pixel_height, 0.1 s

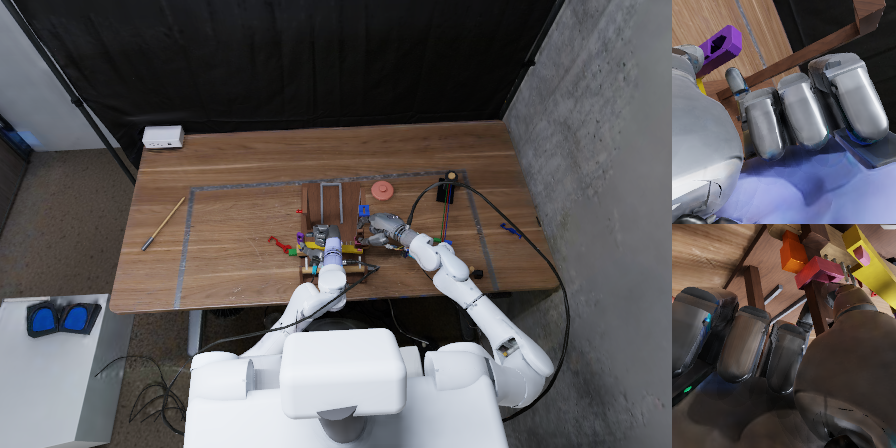R 79 1199 617, -50 87 -3, 6 0 -100, 8, tips -55 -157 232, -54 -172 233, -27 -148 136, -6 -149 133, 15 -156 127. L -93 1177 594, -83 33 45, 47 -1 88, 23, tips -53 156 228, -52 186 228, -23 156 128, -5 159 123, 14 165 116. Camera 1304, 0 87 48, 100 0 0

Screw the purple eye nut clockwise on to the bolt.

R359237105500500500492t500500500m500500500 L303239125500500500503t500500500i500500500r500500500
